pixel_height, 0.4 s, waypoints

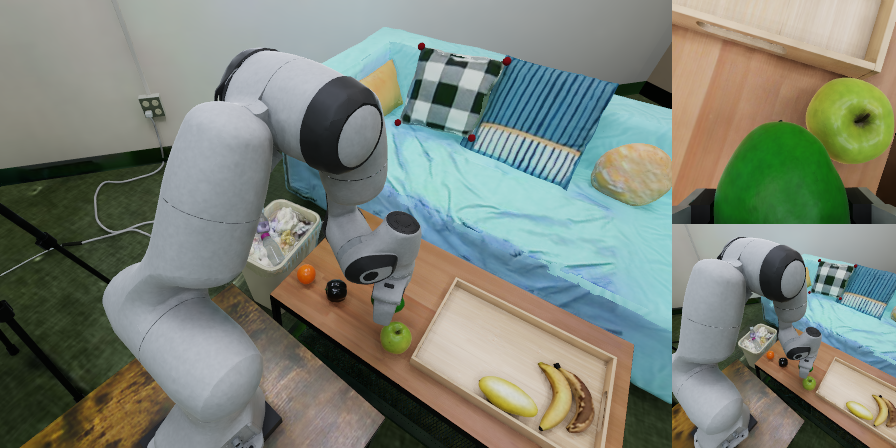R 147 791 503, 1 100 0, -30 1 -95, 63. Camera 901, 1 72 70, 100 -2 0

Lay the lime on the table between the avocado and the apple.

R365309049500503501495
